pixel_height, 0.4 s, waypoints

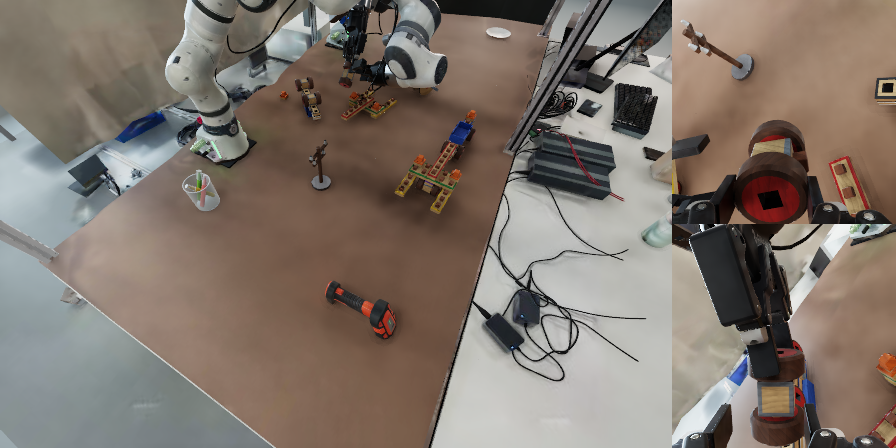R 69 528 1020, -61 38 70, 72 64 27, 54. L 48 529 1082, -15 76 -63, -43 52 73, 52. Camera 765, -1 83 56, 100 2 0

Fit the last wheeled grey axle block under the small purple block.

R352075223500499500499 L351066236500500500460
